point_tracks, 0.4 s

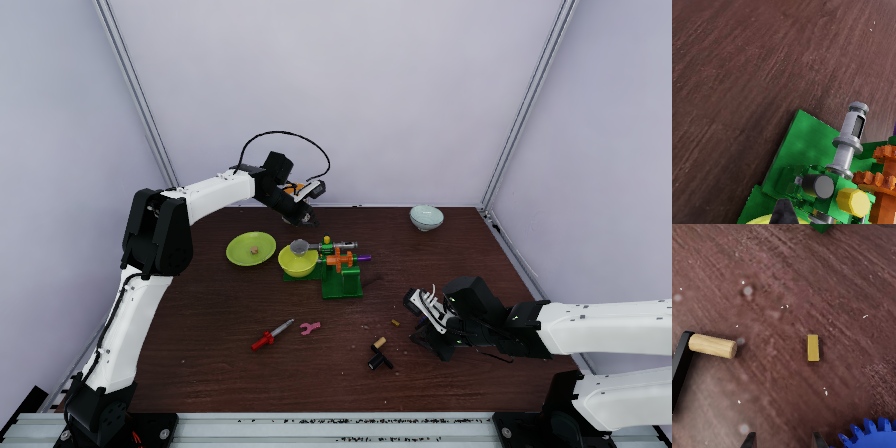R 186 252 670, -53 34 78, 63 -46 63, 28. L -59 -1 835, 68 45 58, 49 30 -82, 0. Camera 665, 1 -77 -63
0: (462.6, 331.0, 0.576)
1: (412.4, 341.6, 0.655)
2: (421.9, 327.0, 0.685)
10: (282.4, 202.8, 0.766)
11: (317.0, 224.6, 0.827)
12: (313.9, 222.5, 0.844)

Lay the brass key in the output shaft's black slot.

0: (462.0, 325.6, 0.578)
1: (410.5, 331.4, 0.660)
2: (420.9, 317.4, 0.688)
10: (283.1, 203.2, 0.765)
11: (317.7, 225.1, 0.826)
12: (314.6, 223.0, 0.843)
